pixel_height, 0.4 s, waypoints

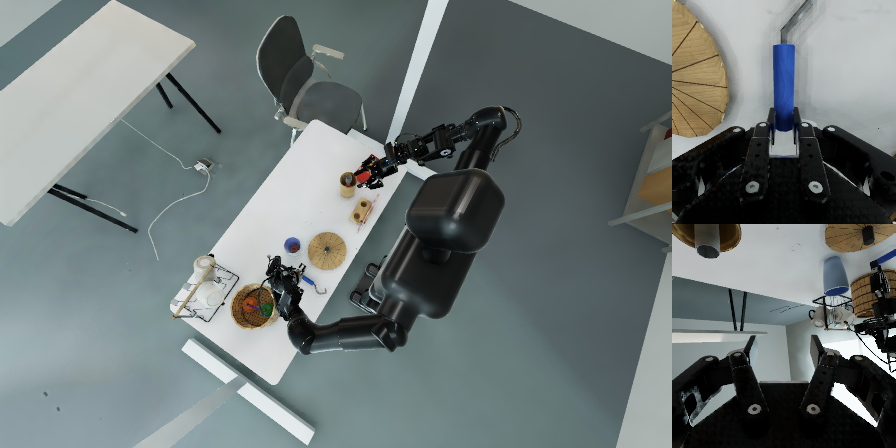R 91 1016 506, -84 51 -19, 17 -10 -98, 58. L -160 1261 144, 14 97 21, -55 25 -80, 20. Camera 1297, 0 95 30, 100 0 0

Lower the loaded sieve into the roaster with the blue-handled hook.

R358180280 L301276022500500500486
